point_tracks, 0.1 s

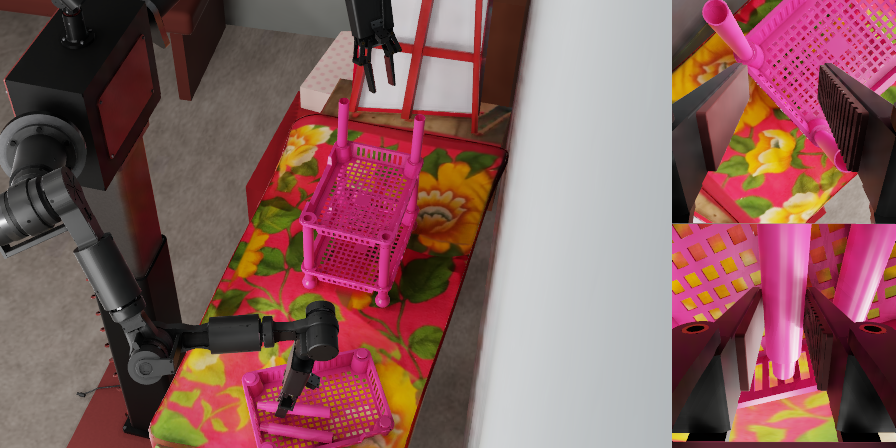R -118 399 2230, -25 64 73, -12 73 -67, 23. L 104 -320 2311, 17 86 49, -87 36 -33, 43. Camera 1961, 0 -68 -74
0: (294.0, 377.5, 2.142)
1: (283.6, 398.0, 2.244)
2: (280.6, 414.7, 2.216)
10: (373.5, 32.7, 2.252)
11: (369.8, 87.2, 2.301)
12: (393.4, 78.4, 2.321)

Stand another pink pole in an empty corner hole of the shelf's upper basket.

0: (294.8, 359.7, 2.108)
1: (285.1, 386.0, 2.203)
2: (283.9, 393.8, 2.189)
10: (373.4, 32.2, 2.258)
11: (370.4, 86.6, 2.306)
12: (393.8, 77.7, 2.326)
